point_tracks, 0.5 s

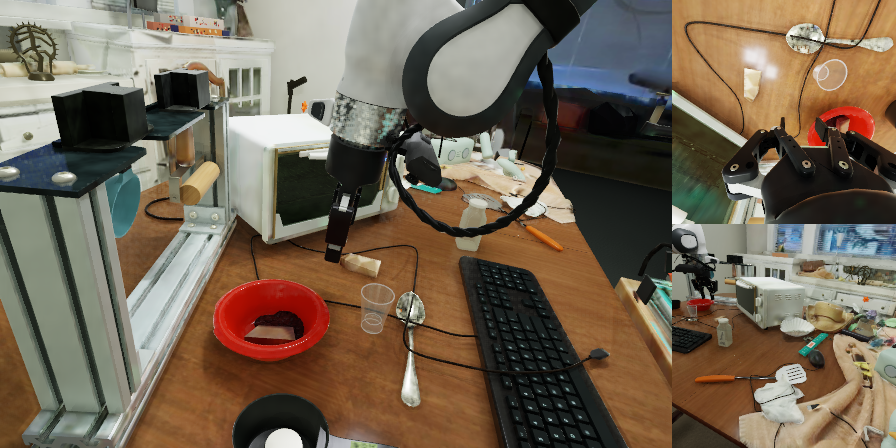R 0 32 552, -19 86 48, -15 45 -88, 54. Camera 374, 10 -89 -45
0: (353.2, 170.6, 0.495)
1: (339.2, 234.0, 0.585)
2: (331.7, 259.5, 0.520)

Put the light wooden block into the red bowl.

0: (397.8, 163.4, 0.559)
1: (377.6, 221.1, 0.649)
2: (367.8, 239.9, 0.586)
